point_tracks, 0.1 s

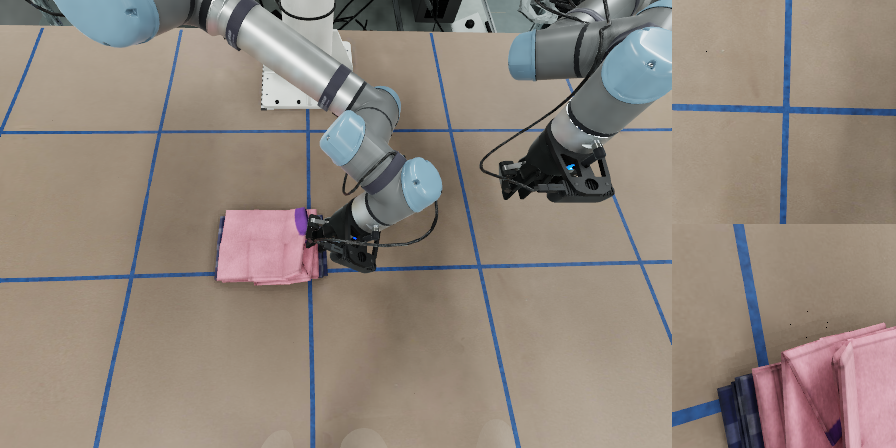R -42 46 792, -56 36 75, -82 -36 -44, 29. L 342 -60 695, -5 41 91, -100 1 -6, 30. Camera 809, 5 -41 -91
0: (349.0, 225.5, 0.702)
1: (325.9, 248.8, 0.803)
2: (306.7, 241.1, 0.781)
10: (552.7, 155.9, 0.586)
11: (502.6, 192.7, 0.694)
12: (528.0, 192.5, 0.697)

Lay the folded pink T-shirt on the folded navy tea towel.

0: (349.7, 225.2, 0.701)
1: (326.6, 248.6, 0.802)
2: (307.3, 241.0, 0.780)
10: (552.2, 155.9, 0.586)
11: (502.3, 192.7, 0.694)
12: (527.6, 192.5, 0.697)
